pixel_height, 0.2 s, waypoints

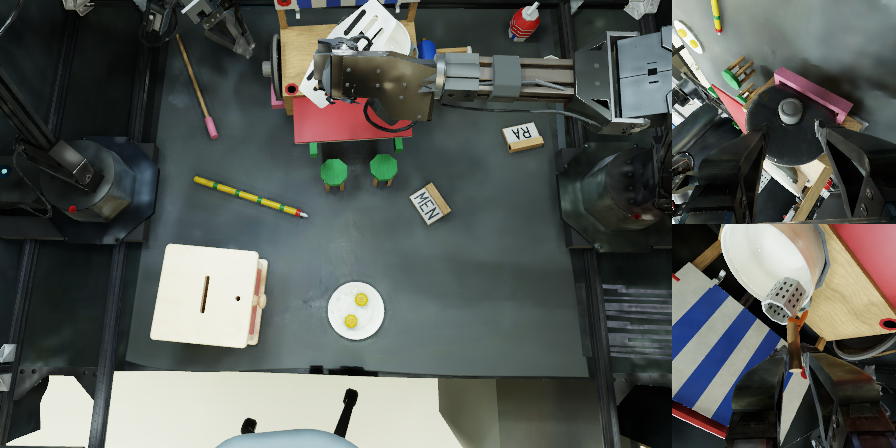R 5 594 419, 1 74 67, -67 51 -54, 10. L -160 691 477, 53 66 -53, -3 64 77, 39. Camera 818, -1 97 22, 100 1 0

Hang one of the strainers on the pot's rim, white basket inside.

R343049204500500498490 L247047127500500500501
